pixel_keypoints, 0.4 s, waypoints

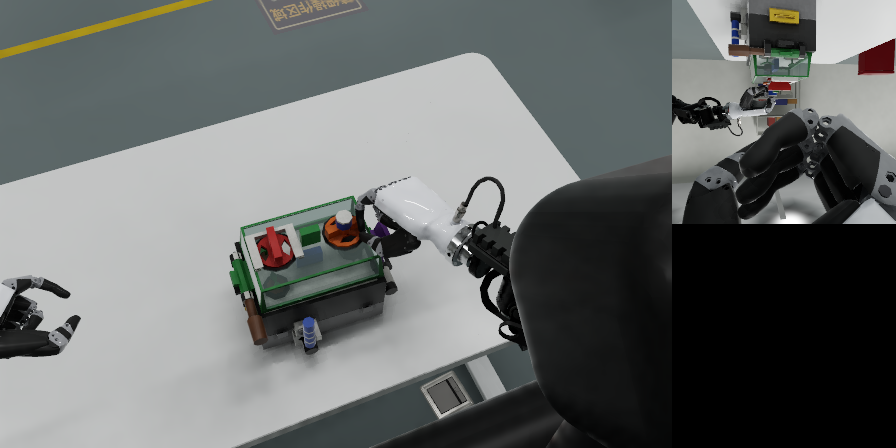R 32 12 958, -87 32 37, -32 -95 7, 0, tips -66 121 182, -75 150 201, -73 119 151, -92 124 140, -112 129 130. L -320 100 806, 82 -27 51, -53 -71 47, 30, tips 49 113 185, 52 179 195, 53 126 143, 74 131 135, 94 134 126. Camera 968, 0 -56 -83

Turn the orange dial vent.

R599453512526512506520493506t500499500i500501500 L134677500227599501244650499i500500500
